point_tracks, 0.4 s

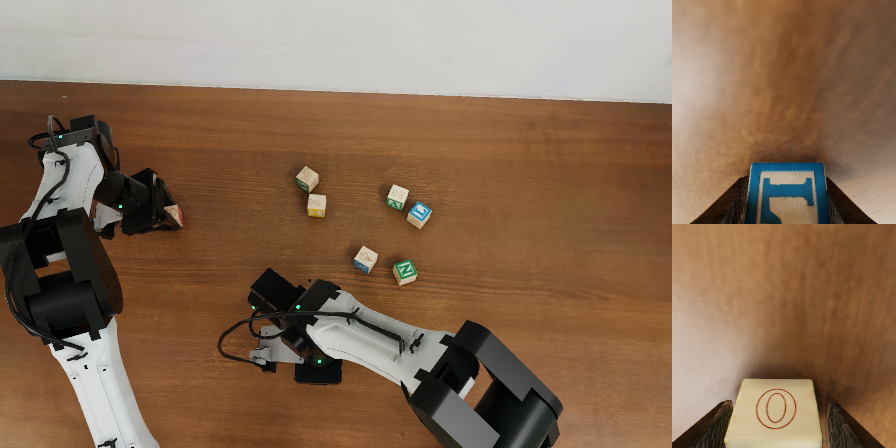R -24 215 881, 0 44 90, 3 -90 44, 45. L -291 -11 990, 42 32 85, -20 -88 43, 35. Camera 906, 1 -43 -90
0: (318.5, 341.2, 0.774)
1: (319.7, 381.1, 0.867)
2: (321.6, 339.7, 0.896)
10: (121.7, 193.0, 0.888)
11: (170.8, 204.7, 1.002)
12: (173.1, 231.5, 0.978)

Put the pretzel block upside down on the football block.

0: (319.3, 341.3, 0.779)
1: (321.2, 389.1, 0.867)
2: (323.7, 333.7, 0.906)
10: (121.3, 191.2, 0.887)
11: (170.9, 206.9, 0.997)
12: (172.5, 225.8, 0.981)
